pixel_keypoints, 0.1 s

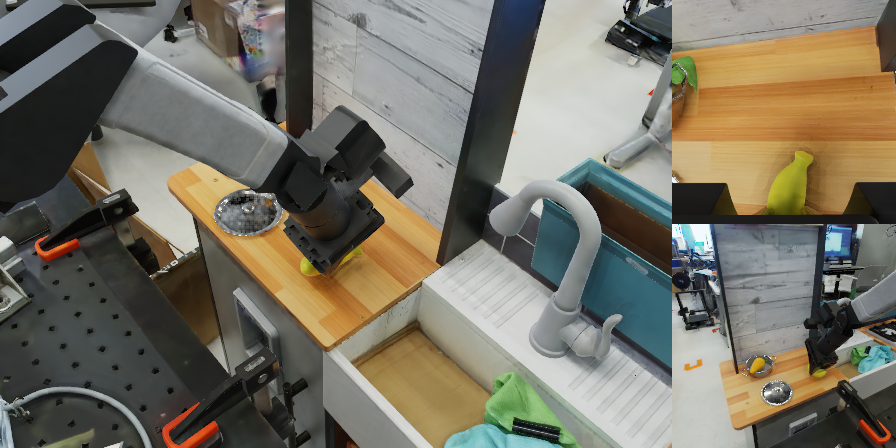R -20 49 809, 25 29 92, 63 68 -39, 28. Camera 626, 0 -71 -71

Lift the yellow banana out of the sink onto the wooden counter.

R470505515499520509519551509
